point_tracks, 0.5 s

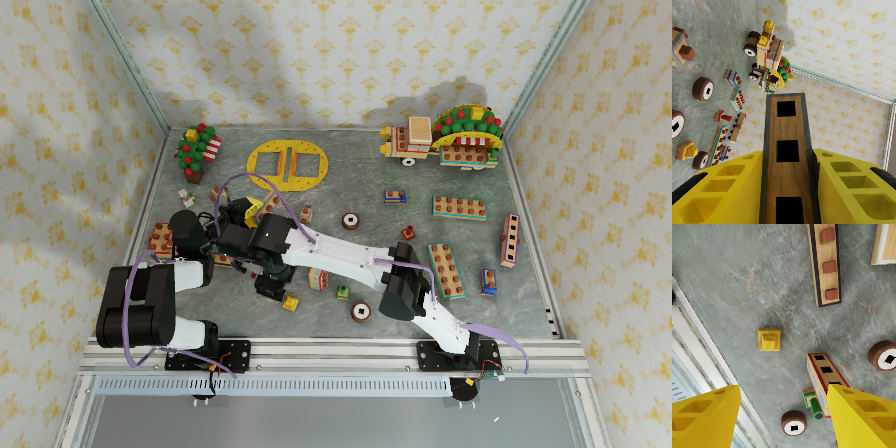R -126 128 858, -4 41 91, 33 -85 40, 58. L -186 -33 908, 81 -48 32, -17 -73 -66, 31. Camera 954, 1 -49 -87
0: (276.0, 262.8, 0.748)
1: (274.9, 294.8, 0.842)
2: (288.0, 264.1, 0.873)
10: (215.7, 234.5, 0.870)
11: (257.2, 202.4, 0.891)
12: (263.6, 218.0, 0.925)

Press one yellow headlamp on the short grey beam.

0: (308.7, 271.2, 0.740)
1: (302.5, 302.4, 0.833)
2: (318.3, 272.6, 0.864)
10: (215.7, 234.4, 0.870)
11: (259.3, 207.2, 0.902)
12: (261.8, 213.4, 0.915)
